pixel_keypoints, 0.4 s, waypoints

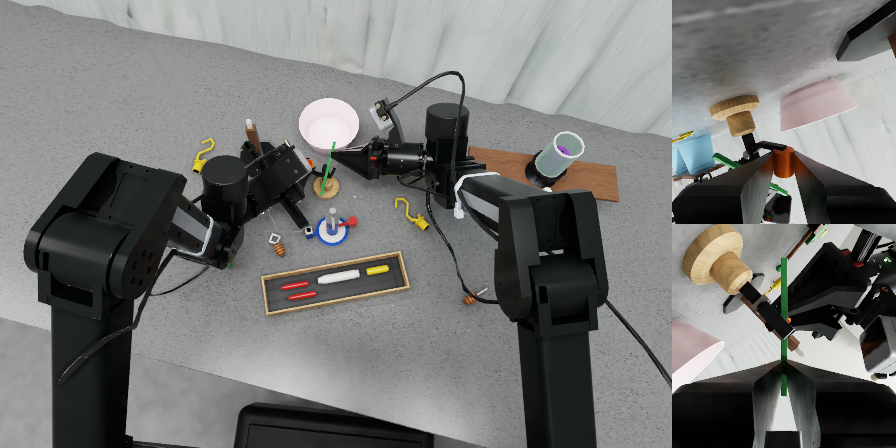R 3 -117 738, -97 -10 22, -24 37 -90, 4. L -53 -102 766, 65 -49 58, -58 -82 -4, 18. Camera 743, 2 -36 -93

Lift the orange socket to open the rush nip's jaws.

R572405501503397499500401505 L417461508466409504474422502
